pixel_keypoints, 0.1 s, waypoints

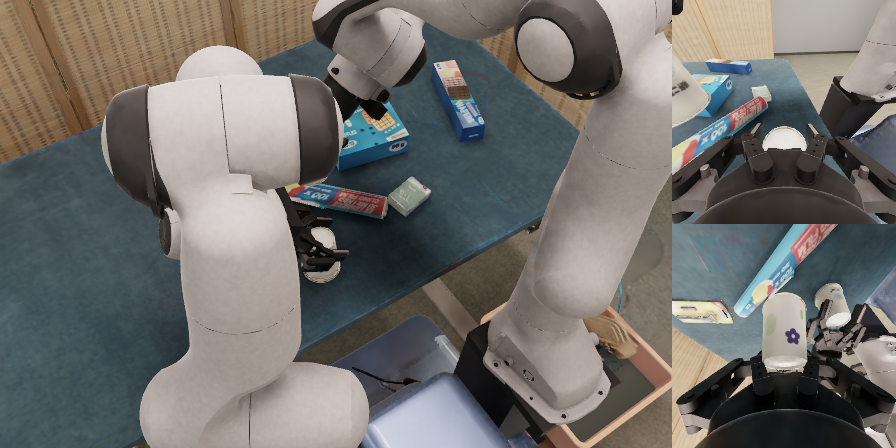R -71 -126 1212, -58 72 38, 54 69 -49, 47. L -5 27 1239, 78 4 62, 39 75 -54, 67. Camera 1103, 1 -58 -81

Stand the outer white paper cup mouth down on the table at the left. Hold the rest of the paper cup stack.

R501318500452378501471416499 L443519500505542505490502496
